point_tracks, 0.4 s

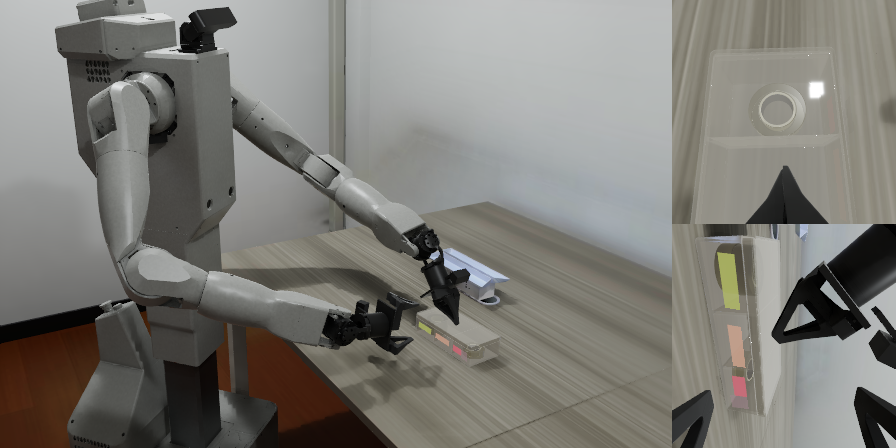R 183 237 1698, 84 0 55, 16 -96 -24, 88. L 302 243 1762, 35 89 -29, -86 18 -47, 0. Camera 901, 0 -94 -34
0: (371.5, 325.5, 1.632)
1: (407.3, 342.0, 1.711)
2: (415.5, 300.9, 1.685)
10: (437.3, 276.9, 1.797)
11: (452.7, 321.4, 1.757)
12: (458.9, 319.5, 1.767)

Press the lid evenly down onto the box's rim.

0: (371.5, 325.5, 1.632)
1: (407.3, 342.3, 1.711)
2: (415.6, 300.4, 1.685)
10: (436.2, 264.1, 1.802)
11: (448.1, 309.3, 1.758)
12: (460.8, 305.5, 1.778)
